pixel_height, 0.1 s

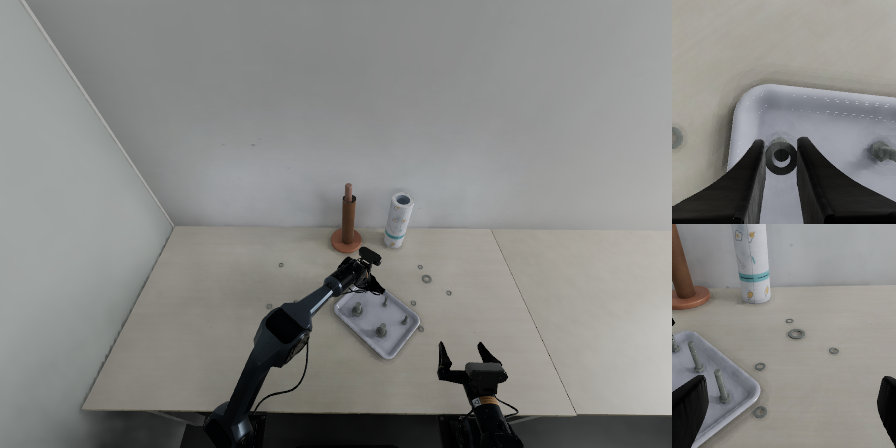R 336 777 241, 1 24 97, 100 3 -1, 100. L 108 874 496, 27 89 36, 80 0 -60, 18. Camera 952, 0 75 66, 100 0 0

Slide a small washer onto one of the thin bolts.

R462348175 L366283069499500500497
